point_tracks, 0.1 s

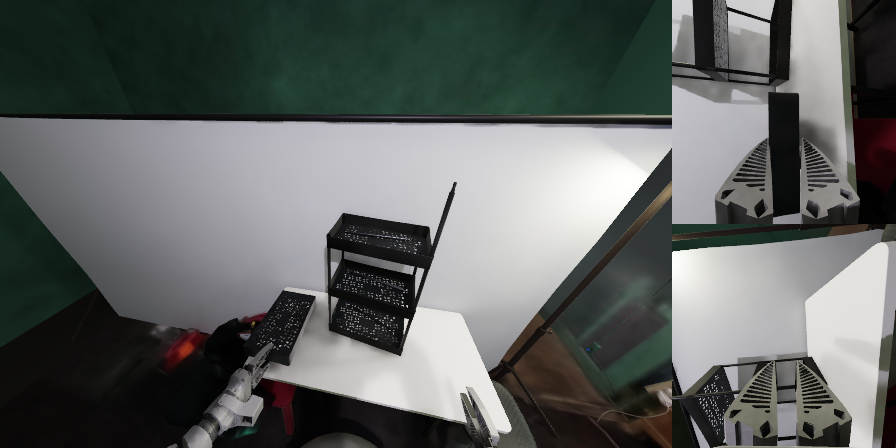R 406 528 576, 11 -47 88, -10 87 48, 34. L -260 506 732, 31 -16 94, -8 98 19, 53. Base. Camera 884, 1 -87 -49
0: (492.9, 457.0, 0.471)
1: (472.4, 392.2, 0.563)
2: (464.6, 399.9, 0.589)
10: (246.0, 383.2, 0.620)
11: (269.1, 361.7, 0.739)
12: (269.4, 345.9, 0.725)
base: (0.000, 0.000, 0.000)

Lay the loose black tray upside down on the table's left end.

0: (492.9, 457.0, 0.471)
1: (472.4, 392.1, 0.563)
2: (464.5, 399.9, 0.590)
10: (246.1, 385.1, 0.624)
11: (269.2, 358.8, 0.740)
12: (269.2, 351.9, 0.733)
base: (0.000, 0.000, -0.001)
